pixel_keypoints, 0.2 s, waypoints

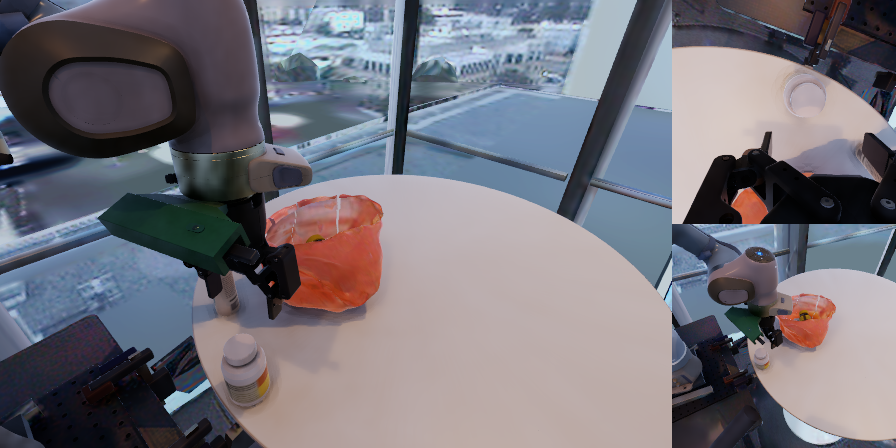R -118 104 434, -2 86 51, -92 -22 33, 89. Camera 454, -2 -85 -53

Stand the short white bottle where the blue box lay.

R381536454434675459369633472
